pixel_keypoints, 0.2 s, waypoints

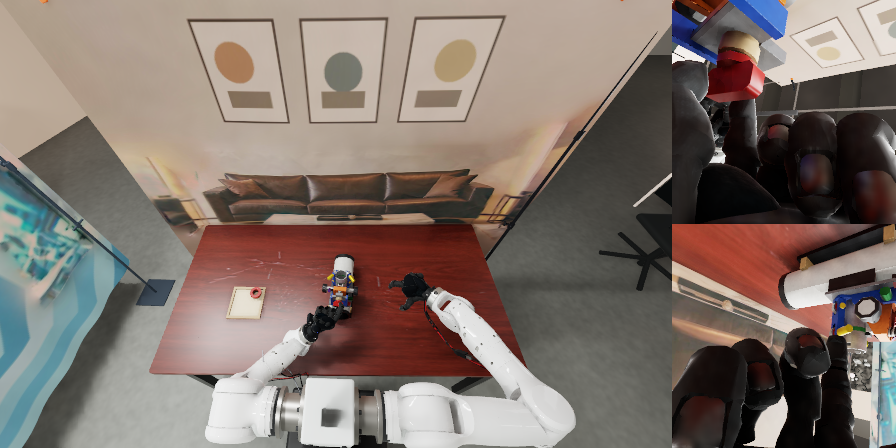R 253 288 1098, -39 67 63, 31 74 -60, 73, tips -77 -109 163, -51 -199 171, -30 -151 102, -14 -149 95, -2 -130 70. L 17 334 1140, 72 -44 54, 22 -59 -77, 23, tips -23 138 200, -8 160 188, -1 133 118, 2 131 100, 14 126 83. Camera 1282, -2 -63 -77

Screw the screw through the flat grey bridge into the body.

R581584500558591503570627497t500500500i500500500l500500500 L482649500504621508504623492t508507496i504492495r500500500l500500500
